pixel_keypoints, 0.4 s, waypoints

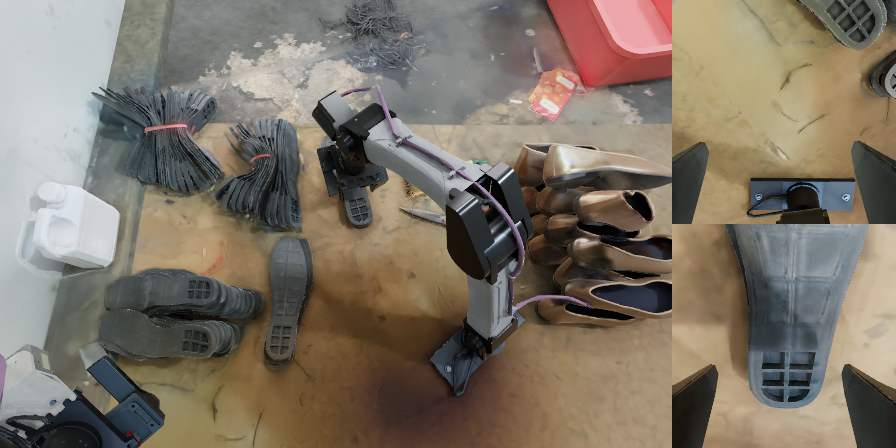R 38 -76 833, -6 15 99, 97 -24 9, 76. L -271 250 468, -29 -3 96, 76 -62 21, 87. Camera 821, 0 -33 -95

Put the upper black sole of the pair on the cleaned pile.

R525437530497468526541453524 L251882500
